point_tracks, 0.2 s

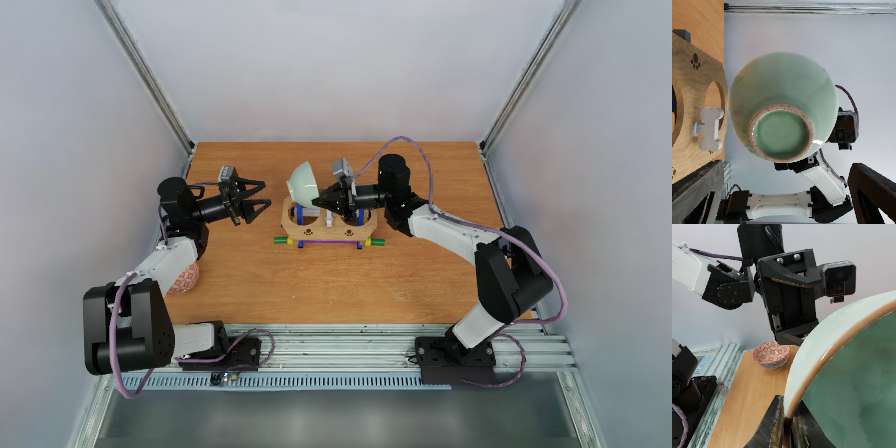R -46 -55 702, -100 8 3, -4 -77 64, 4. L -175 -71 719, 93 -30 20, 1 -51 -86, 68. Camera 858, 0 -51 -86
0: (367.6, 196.8, 0.698)
1: (316.6, 204.5, 0.694)
2: (316.7, 197.3, 0.710)
10: (213.1, 209.3, 0.695)
11: (259.8, 183.2, 0.681)
12: (266.9, 205.1, 0.756)

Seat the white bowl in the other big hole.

0: (370.3, 194.3, 0.692)
1: (319.3, 203.5, 0.694)
2: (319.2, 197.2, 0.706)
10: (202.0, 219.7, 0.687)
11: (251.2, 196.5, 0.688)
12: (256.3, 214.5, 0.746)
